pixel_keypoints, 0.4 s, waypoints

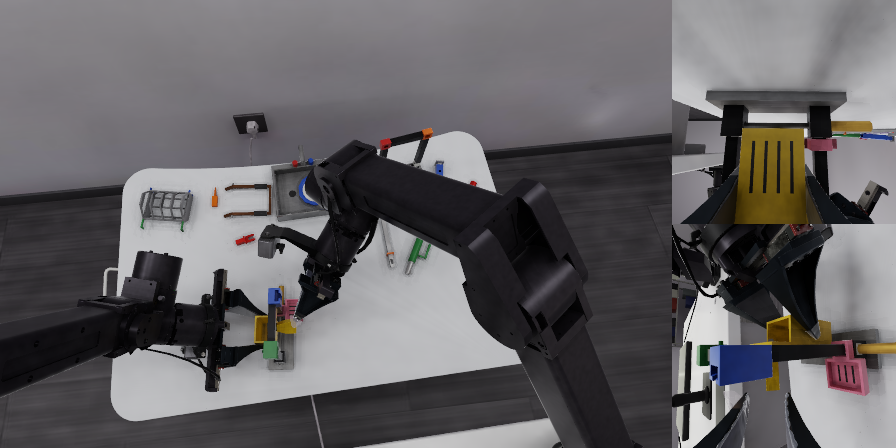R -50 125 628, -48 84 23, 0 -27 96, 26. L -112 166 664, 77 22 60, -3 -93 38, 40. Camera 743, 0 -37 -93

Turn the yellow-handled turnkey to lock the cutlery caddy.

R496548527458660521459640513 L353650500429650489428670511
